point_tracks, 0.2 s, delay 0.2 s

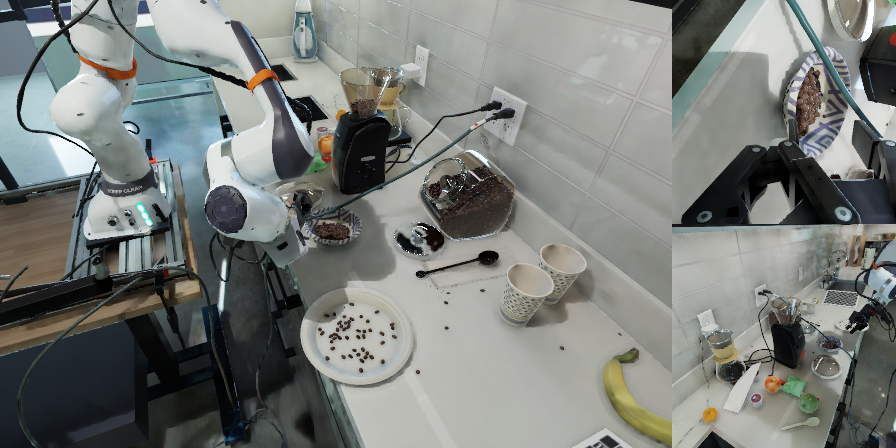R -67 6 897, 28 9 96, 28 -96 0, 48. Camera 686, 0 -77 -64
0: (286.3, 222.0, 0.782)
1: (303.2, 240.8, 0.897)
2: (311.3, 212.6, 0.897)

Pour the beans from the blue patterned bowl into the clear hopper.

0: (290.8, 230.2, 0.787)
1: (308.1, 246.7, 0.902)
2: (315.7, 218.4, 0.901)
